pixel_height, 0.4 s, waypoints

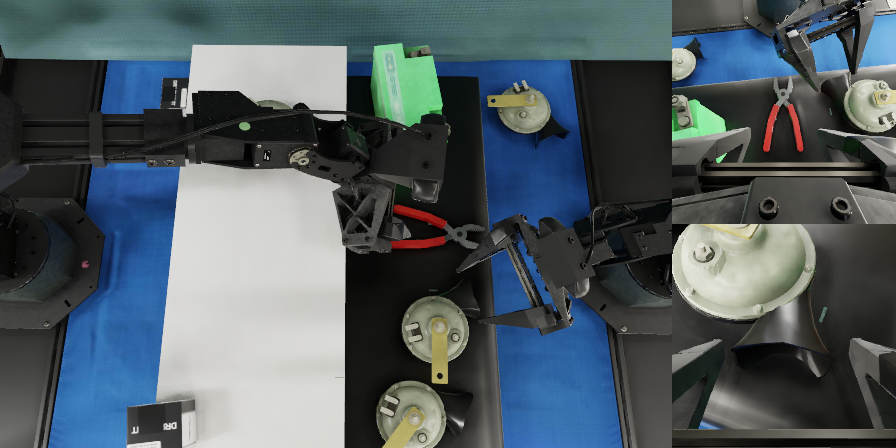R 186 695 108, -82 51 -28, -33 -2 94, 67. L 90 622 208, 61 79 -9, -14 0 -99, 68. Camera 811, 0 96 28, 100 0 0

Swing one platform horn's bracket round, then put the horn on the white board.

R460300098497502500500 L408205190
